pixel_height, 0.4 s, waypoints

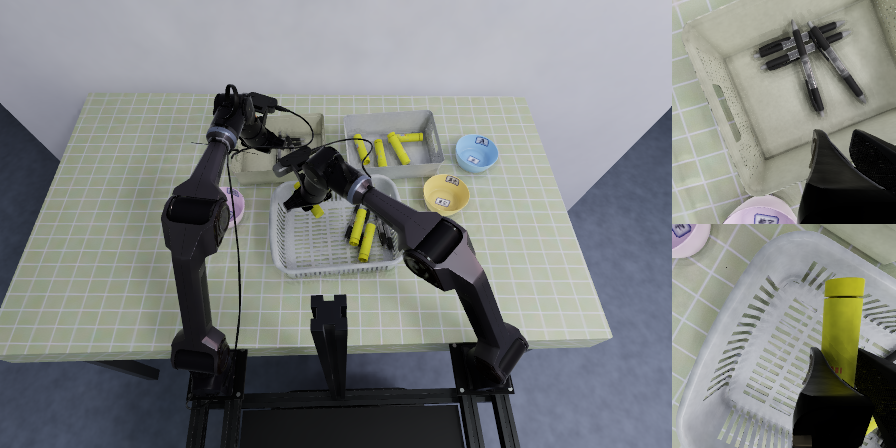R -75 779 493, -16 96 24, 83 0 55, 23. L -199 766 654, 5 94 34, 94 6 -33, 23. Camera 894, -2 87 48, 100 2 0

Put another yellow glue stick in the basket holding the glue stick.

R358167120512522491490 L264147128500500500501
